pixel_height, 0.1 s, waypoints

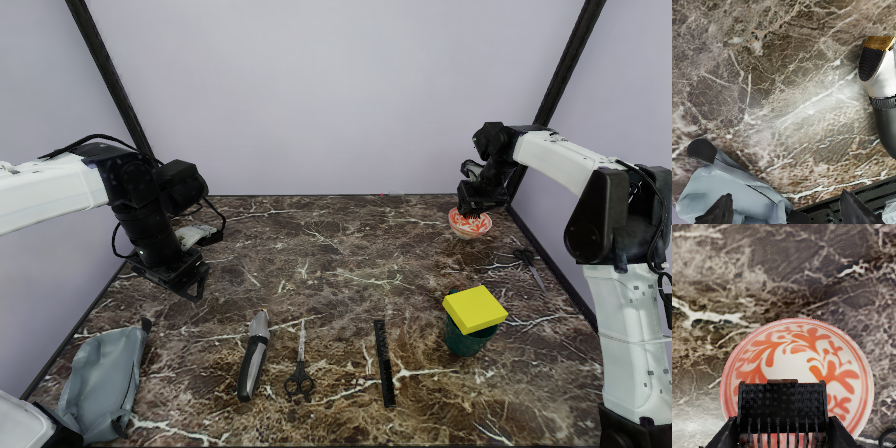R 356 484 625, 0 95 31, 100 -1 4, 48. L -280 430 328, -1 100 -1, 89 0 -45, 63. Camera 581, -1 65 76, 100 1 0

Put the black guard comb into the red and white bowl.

R471208097501498501488 L182290151501500500501
